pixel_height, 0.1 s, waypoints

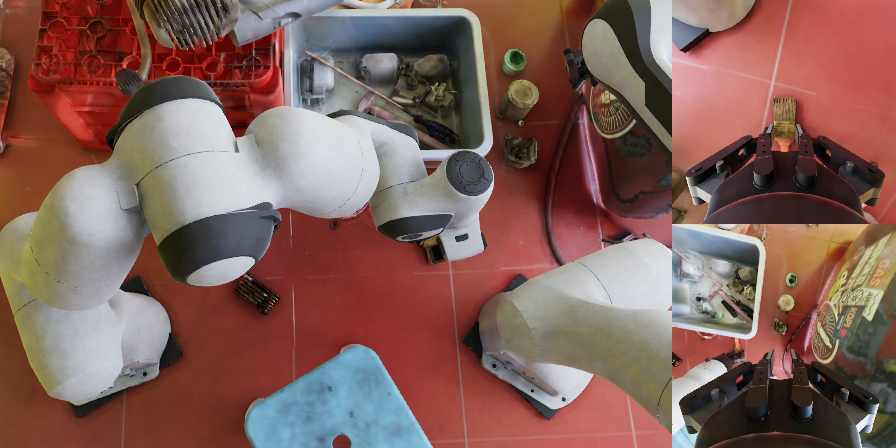R 401 862 482, -1 100 0, 98 1 22, 24. L 206 1164 318, 0 100 0, -96 0 -28, 32. Camera 1185, 2 96 28, 100 -2 0

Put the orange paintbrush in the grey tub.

R589077324500500500501 L433231039500500500468
